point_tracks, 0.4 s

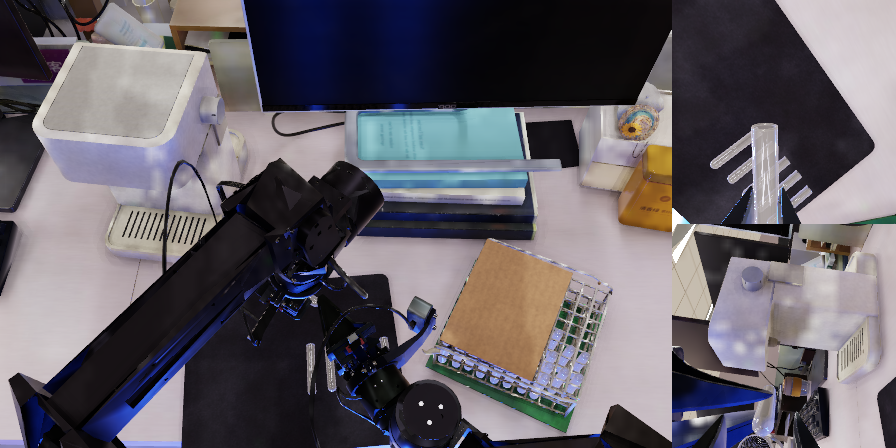R -11 101 766, -54 -73 43, 14 43 89, 31. L -49 76 774, -11 30 95, 53 -79 31, 10. Camera 866, -4 -54 -84
0: (385.2, 395.5, 0.715)
1: (323.7, 303.3, 0.744)
2: (330.2, 316.5, 0.789)
10: (300.6, 263.1, 0.660)
11: (301.7, 277.8, 0.779)
12: (287.6, 298.6, 0.769)

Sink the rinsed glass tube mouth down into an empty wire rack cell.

0: (372.0, 387.4, 0.722)
1: (312.1, 297.6, 0.754)
2: (318.1, 308.7, 0.792)
10: (300.5, 263.0, 0.660)
11: (300.3, 279.8, 0.778)
12: (289.0, 296.5, 0.770)
